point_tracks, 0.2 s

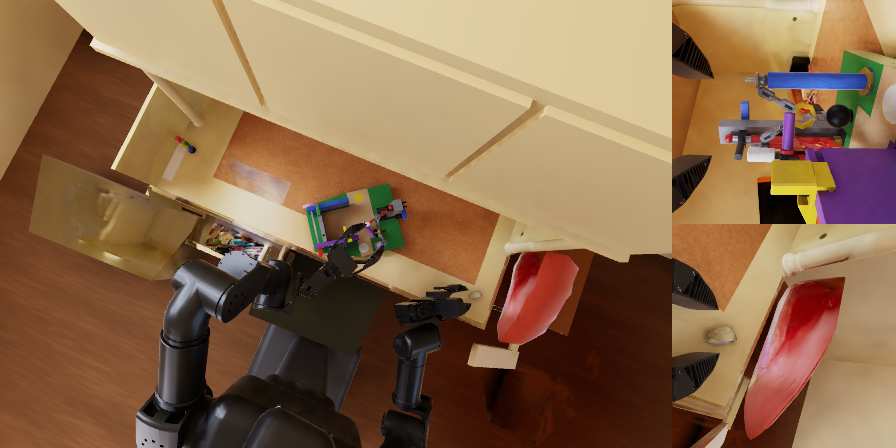R 413 235 1062, 86 -7 51, 15 98 -12, 40. L 107 32 930, 77 -59 25, -63 -78 7, 70. Camera 1126, 0 -12 -99
0: (438.5, 304.3, 1.000)
1: (462.7, 287.8, 1.066)
2: (466.4, 306.7, 1.058)
10: (341.6, 262.0, 0.900)
11: (364.1, 223.1, 0.933)
12: (384.3, 248.0, 0.926)

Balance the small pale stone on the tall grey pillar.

0: (439.2, 304.4, 1.002)
1: (463.4, 287.8, 1.067)
2: (467.0, 307.0, 1.060)
10: (341.6, 262.0, 0.900)
11: (364.0, 223.0, 0.933)
12: (384.4, 248.1, 0.926)
